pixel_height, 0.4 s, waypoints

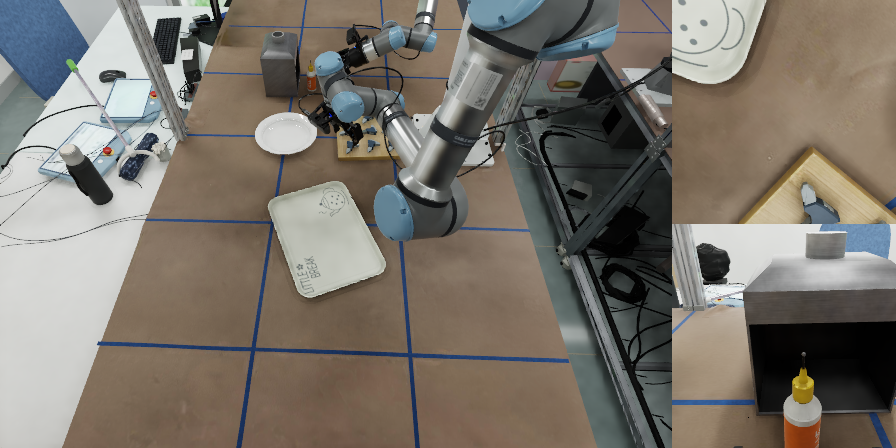R -40 925 1438, -89 46 4, 4 0 100, 87. L 35 907 1020, 18 97 16, -68 1 73, 87. Camera 1015, 0 81 59, 100 0 0

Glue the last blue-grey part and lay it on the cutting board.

R334063121500500500501 L339145147501499500499
